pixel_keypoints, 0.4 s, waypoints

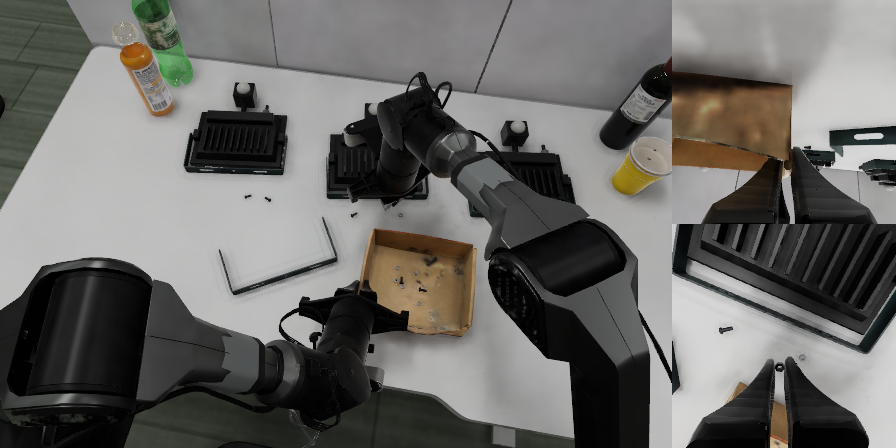R 85 -40 752, -2 40 92, 93 -33 17, 6. L 36 98 685, 18 -32 93, -98 -12 15, 6. Camera 705, 0 -45 -89

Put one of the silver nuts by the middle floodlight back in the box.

R593411380570479399584472398 L511665500516597499531601500
